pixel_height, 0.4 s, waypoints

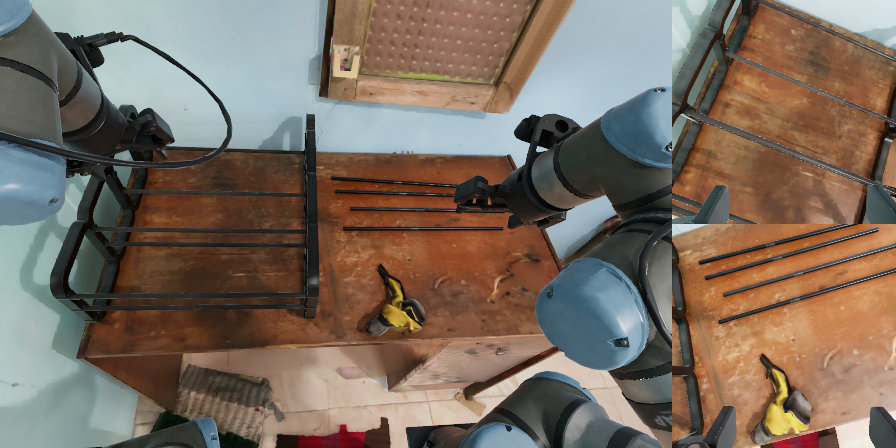R 297 485 366, -4 93 36, 98 11 -19, 87. L -264 453 399, 0 93 36, 90 -16 40, 88. Camera 856, 8 82 56, 99 -10 0

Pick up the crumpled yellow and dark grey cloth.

R438250301482538509500 L242148383484451485500
